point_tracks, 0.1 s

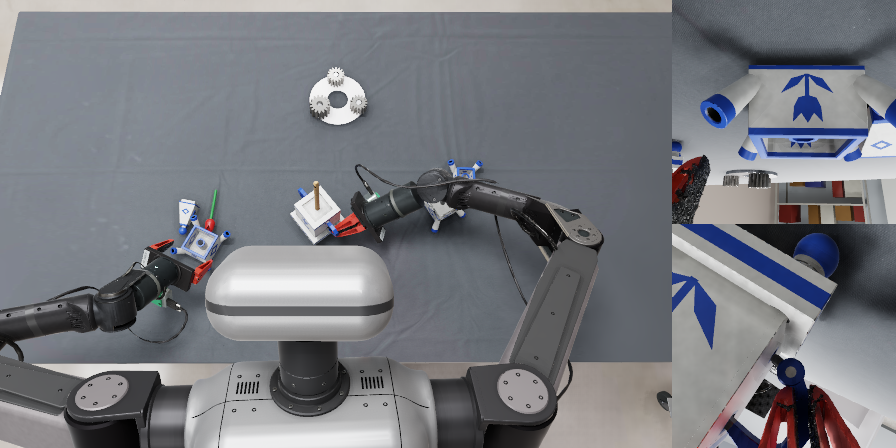R 7 15 1128, -80 39 45, 55 77 32, 7. L -308 60 1101, 28 -35 89, -90 -43 12, 89. Camera 1142, 1 -31 -95
0: (386.7, 208.8, 1.073)
1: (335.9, 226.4, 1.123)
2: (342.7, 235.9, 1.132)
10: (155.1, 277.9, 0.993)
11: (166.7, 241.6, 1.107)
12: (211.4, 264.1, 1.094)

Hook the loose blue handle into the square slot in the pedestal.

0: (389.3, 210.8, 1.076)
1: (339.1, 229.2, 1.126)
2: (344.1, 236.4, 1.133)
10: (155.0, 277.9, 0.993)
11: (166.8, 241.7, 1.107)
12: (211.1, 264.0, 1.094)
